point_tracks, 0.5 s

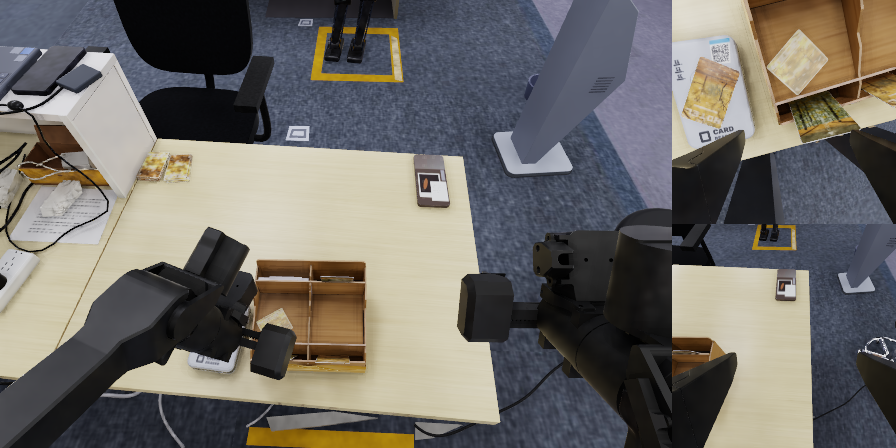R 214 64 433, 2 -25 97, 100 1 -2, 86. L -135 183 576, 18 44 88, 95 17 -28, 76. Camera 696, 0 -57 -82
0: (593.9, 338.6, 0.317)
1: (479.6, 280.0, 0.434)
2: (574.9, 281.5, 0.432)
10: (207.0, 330.9, 0.470)
11: (274.4, 355.1, 0.563)
12: (217.4, 338.5, 0.589)

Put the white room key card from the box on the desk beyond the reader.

10: (245.3, 340.8, 0.460)
11: (299.5, 365.7, 0.557)
12: (234.9, 361.5, 0.566)
